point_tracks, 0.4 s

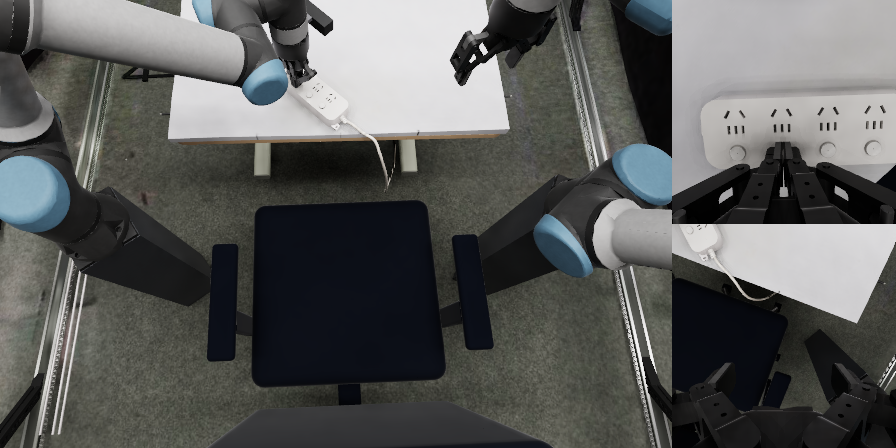R 242 -248 661, -2 30 95, 93 -35 13, 85. L -93 -335 951, -1 29 96, 71 67 -20, 1. Camera 859, 1 -30 -95
0: (519.2, 11.4, 0.547)
1: (457.1, 80.4, 0.655)
2: (514.4, 60.5, 0.668)
10: (291.0, 42.5, 0.836)
11: (299.2, 82.3, 0.949)
12: (292.9, 76.7, 0.953)

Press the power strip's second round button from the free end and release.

0: (519.1, 11.5, 0.547)
1: (457.1, 80.5, 0.655)
2: (514.4, 60.6, 0.668)
10: (290.6, 38.9, 0.827)
11: (298.7, 79.4, 0.939)
12: (292.6, 74.1, 0.943)
